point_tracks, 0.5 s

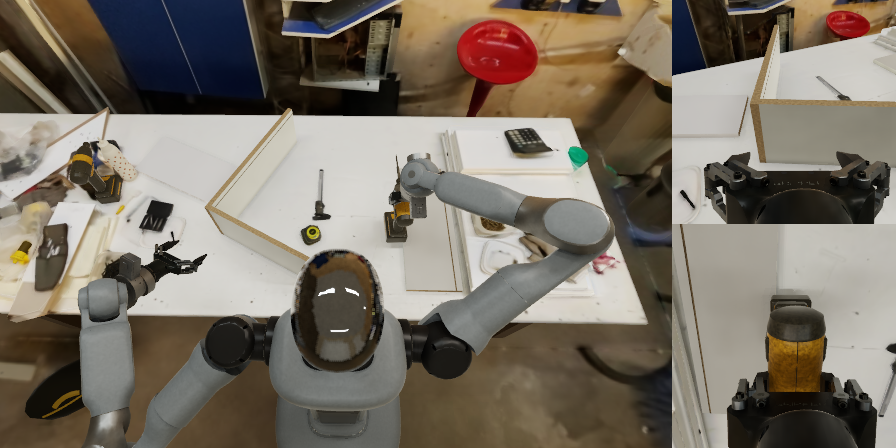R 214 -66 1187, 0 16 99, -100 3 0, 54. L -431 70 1102, 37 -38 85, 90 39 -21, 102. Camera 1230, -1 -47 -88
0: (408.7, 194.9, 1.069)
1: (412.9, 203.6, 1.188)
2: (390.2, 204.2, 1.187)
10: (162.7, 266.0, 1.000)
11: (209.8, 255.3, 1.089)
12: (177.1, 239.1, 1.115)

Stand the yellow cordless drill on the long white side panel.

0: (408.6, 192.7, 1.065)
1: (406.3, 201.2, 1.184)
2: (396.2, 201.5, 1.184)
